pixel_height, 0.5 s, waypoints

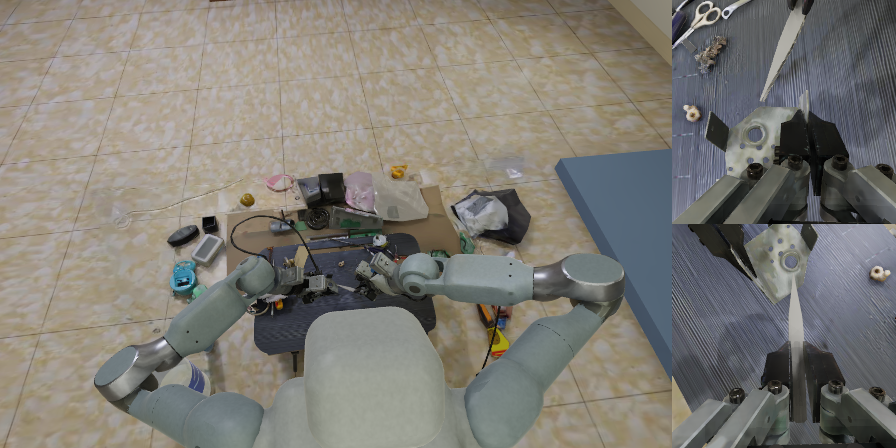R 36 1104 511, -48 84 25, 46 0 89, 9. L -42 1122 510, 63 75 18, 3 21 -98, 2. Camera 1217, -2 83 56, 100 3 0

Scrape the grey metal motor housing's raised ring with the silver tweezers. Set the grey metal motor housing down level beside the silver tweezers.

R352290095500500500491 L332293095500500500498
